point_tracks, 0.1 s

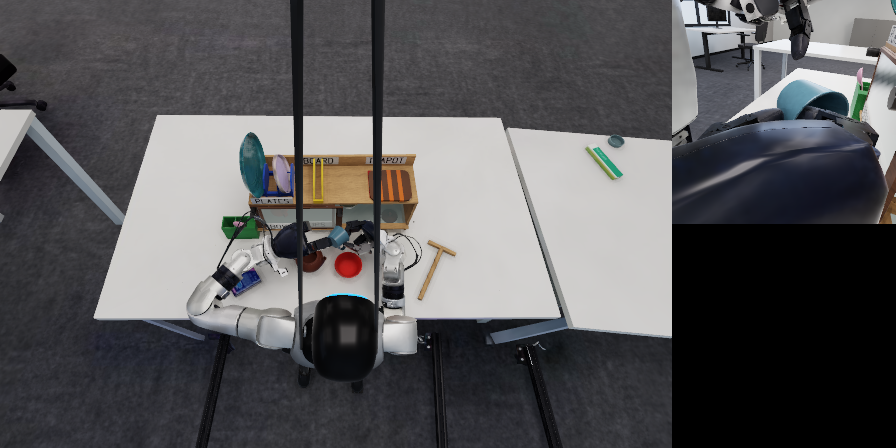R 23 56 1004, -94 33 -10, -34 -86 37, 2, tips -18 76 115, -17 94 116, -53 46 56. L -52 57 932, 55 4 84, 83 -13 -54, 73, tips 15 42 125, 18 131 123, 51 52 62. Camera 1049, 2 -46 -89
0: (382.3, 229.8, 1.016)
1: (345.3, 246.7, 1.000)
2: (342.7, 240.1, 1.008)
3: (-0.018, 0.076, 0.115)
4: (-0.017, 0.094, 0.116)
5: (-0.053, 0.046, 0.056)
10: (287.2, 245.8, 0.831)
11: (331.0, 243.4, 0.907)
12: (303.4, 246.6, 0.957)
13: (0.015, 0.042, 0.125)
14: (0.018, 0.131, 0.123)
15: (0.051, 0.052, 0.062)

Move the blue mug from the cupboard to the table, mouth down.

0: (371.7, 231.9, 1.034)
1: (339.7, 249.3, 0.980)
2: (336.1, 244.0, 0.989)
4: (-0.017, 0.095, 0.116)
10: (287.5, 246.4, 0.831)
11: (332.5, 243.9, 0.904)
12: (302.8, 247.0, 0.958)
13: (0.014, 0.042, 0.125)
14: (0.018, 0.130, 0.123)
